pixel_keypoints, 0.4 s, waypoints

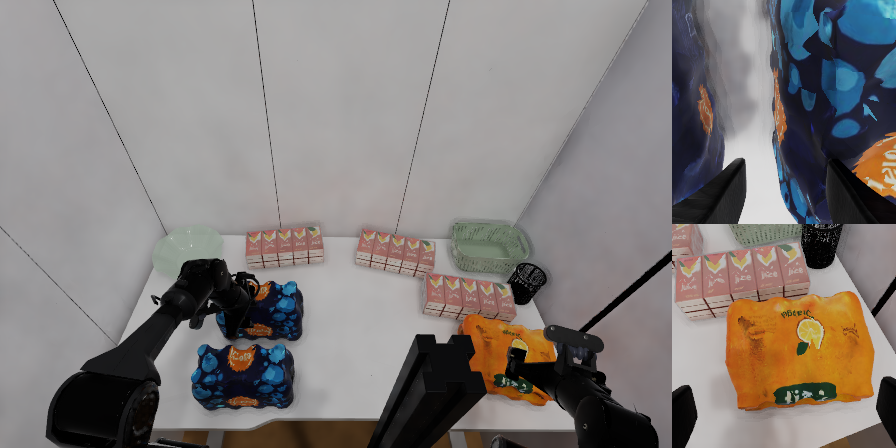R 380 256 629, 18 1 98, 96 23 -18, 99. L -203 212 794, 16 55 82, 0 -83 55, 44. Camera 891, 3 -70 -72

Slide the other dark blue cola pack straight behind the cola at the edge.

R736752500668691500740721499 L391595499415588519408662483
